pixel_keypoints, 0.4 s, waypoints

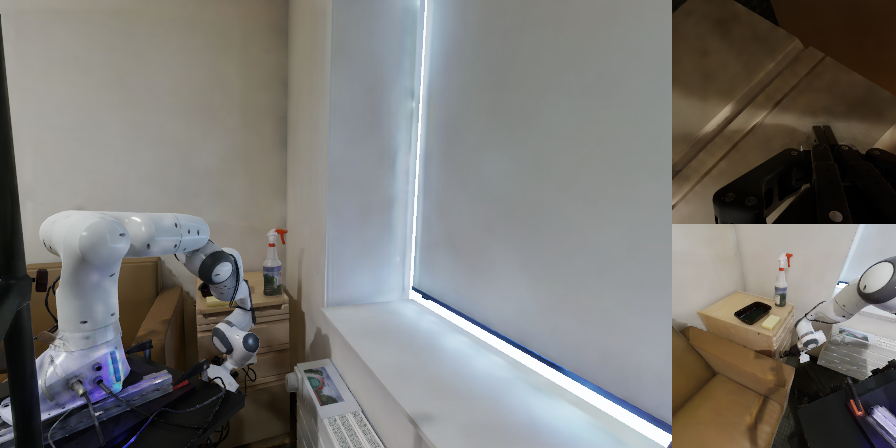R -493 632 1407, -54 60 59, -76 -65 -4, 4. Camera 531, 2 -99 -12

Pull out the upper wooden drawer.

R396710469388727475378710470
